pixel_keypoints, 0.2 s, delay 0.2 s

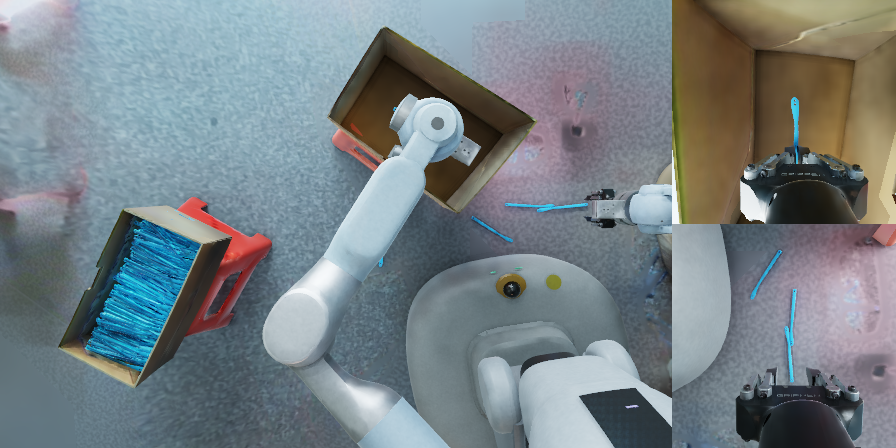R 644 -40 1286, 3 -4 100, -2 -100 -4, 41. L 179 -204 1038, 12 -21 97, -51 82 25, 6. Camera 1515, -10 11 -99

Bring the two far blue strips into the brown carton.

R771480515746498514746459513 L584359527579364524584353526
